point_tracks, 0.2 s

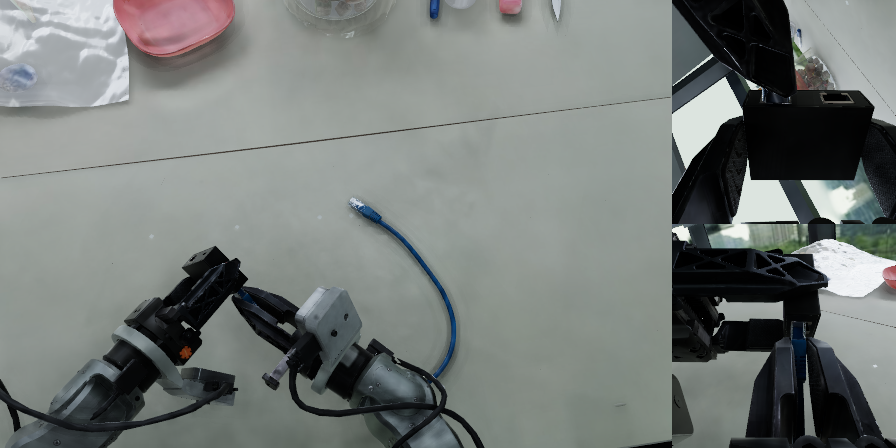R -85 72 693, -82 -53 23, 56 -66 50, 7. L -113 47 698, 55 -66 51, -53 18 83, 56. Camera 758, 1 -43 -90
0: (350.1, 372.0, 0.666)
1: (237.0, 309.8, 0.686)
2: (255.0, 289.4, 0.700)
10: (129.8, 368.7, 0.637)
11: (202.2, 277.9, 0.729)
12: (234.1, 267.8, 0.666)

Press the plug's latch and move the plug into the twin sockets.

0: (352.1, 372.2, 0.665)
1: (240.9, 306.2, 0.685)
2: (254.0, 291.1, 0.694)
10: (135.0, 372.1, 0.638)
11: (212.7, 283.6, 0.726)
12: (239.5, 275.7, 0.673)
